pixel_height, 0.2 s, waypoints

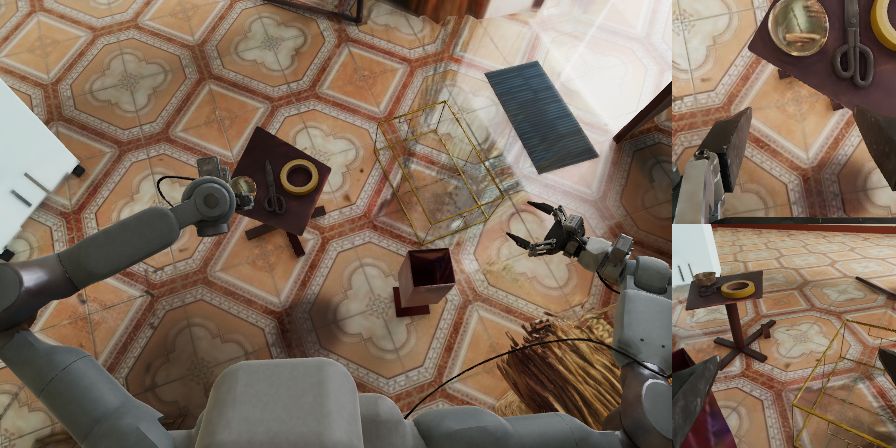R 442 1049 473, -76 25 60, 62 -1 79, 101. L -242 1043 501, -7 90 42, 98 -1 18, 66. Camera 1511, 1 92 40, 100 -1 0

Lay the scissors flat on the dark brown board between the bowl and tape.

R517217462 L233205468500501500501
